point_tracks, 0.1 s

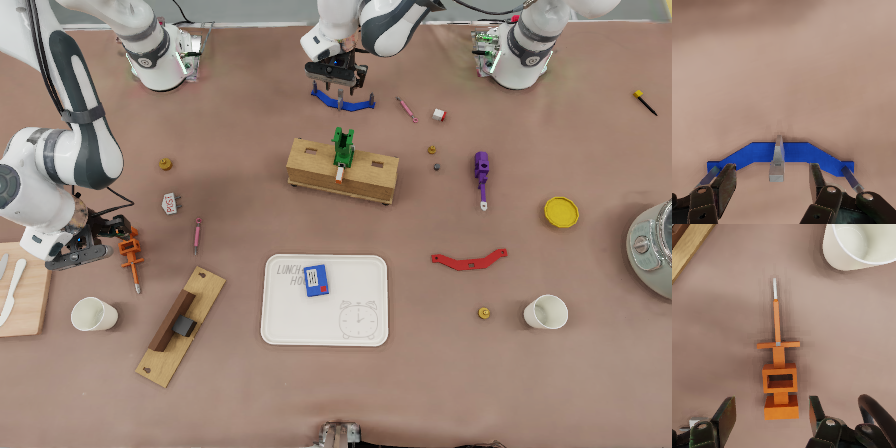R -531 37 996, 0 28 96, -95 29 -8, 59. L 11 -369 1142, 3 35 94, -97 -23 11, 60. Camera 1050, -2 -33 -94
0: (82.8, 225.7, 0.881)
1: (128.9, 234.5, 1.000)
2: (95.6, 244.5, 0.993)
10: (339.2, 56.5, 1.029)
11: (325.8, 85.6, 1.146)
12: (354.2, 91.2, 1.137)

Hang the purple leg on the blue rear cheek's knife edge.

0: (82.8, 225.6, 0.881)
1: (129.0, 234.4, 1.000)
2: (95.5, 244.4, 0.993)
10: (360.6, 61.0, 1.001)
11: (345.4, 87.8, 1.120)
12: (374.7, 93.3, 1.112)
